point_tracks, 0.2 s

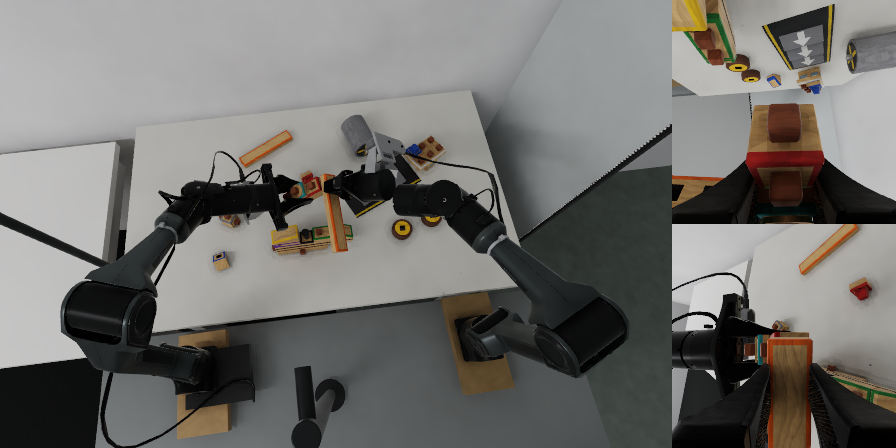R -2 -72 748, -75 -3 66, 66 2 75, 31. L -69 -64 796, 85 -12 51, -28 -92 26, 31. Camera 908, -2 -37 -93
0: (385.2, 185.6, 0.669)
1: (326.6, 186.9, 0.729)
2: (343.4, 189.3, 0.767)
10: (249.5, 198.8, 0.735)
11: (300.8, 183.3, 0.803)
12: (307.0, 204.8, 0.790)

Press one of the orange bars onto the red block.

0: (384.3, 186.0, 0.671)
1: (331.2, 187.9, 0.742)
2: (337.8, 188.9, 0.757)
10: (249.5, 198.8, 0.735)
11: (302.7, 189.8, 0.799)
12: (305.1, 198.2, 0.794)
